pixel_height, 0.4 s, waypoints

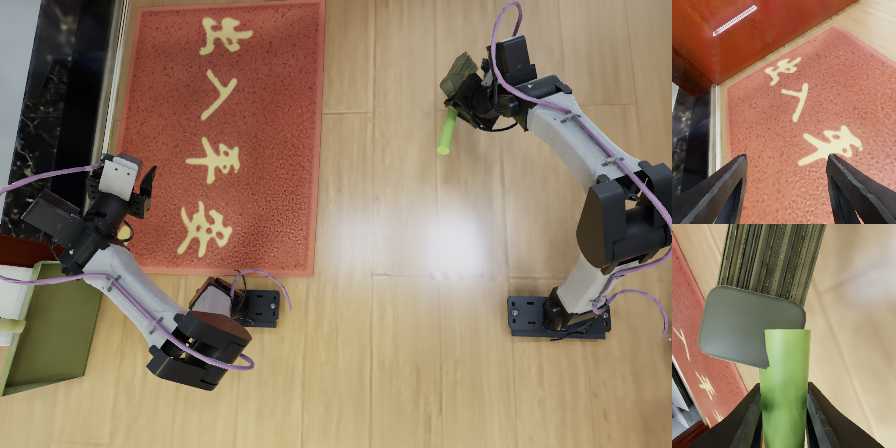R 141 864 423, -50 80 33, 69 60 -41, 24. L -479 728 269, 13 45 88, 87 38 -32, 51. Camera 1001, -13 97 20, 99 13 0

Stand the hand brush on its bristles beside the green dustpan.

R423099176501496518476 L169160280506534502501
